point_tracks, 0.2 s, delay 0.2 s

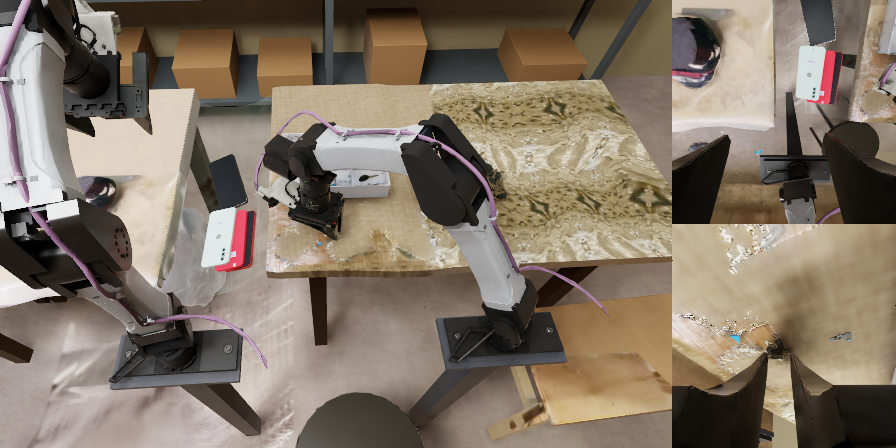R -7 16 906, -1 55 83, 32 -79 52, 21. L -346 -157 666, -6 9 99, 100 -6 6, 87. Camera 777, 1 -55 -83
0: (332.8, 198.3, 0.805)
1: (329.8, 239.1, 0.895)
2: (335.8, 224.2, 0.916)
10: (77.2, 95.5, 0.546)
11: (153.6, 124.2, 0.669)
12: (84.7, 126.9, 0.662)

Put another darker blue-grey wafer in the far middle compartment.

0: (332.4, 198.6, 0.806)
1: (331.2, 236.3, 0.900)
2: (334.5, 228.0, 0.912)
10: (77.0, 95.4, 0.546)
11: (153.5, 124.1, 0.669)
12: (84.5, 126.6, 0.662)
